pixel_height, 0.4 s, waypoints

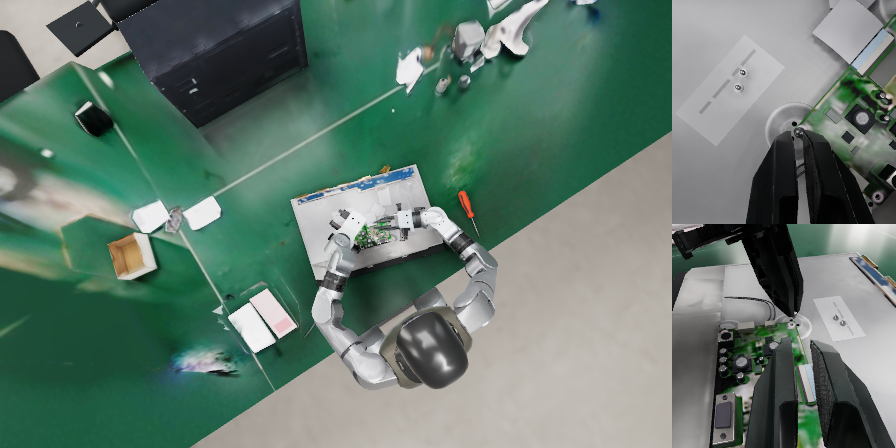R 124 1275 118, -96 26 -10, -11 0 99, 9. L 47 1299 109, 24 90 37, 83 1 -56, 4. Camera 1338, 0 100 10, 100 0 0

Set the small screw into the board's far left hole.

R377226063500500500499 L352230033499500500496
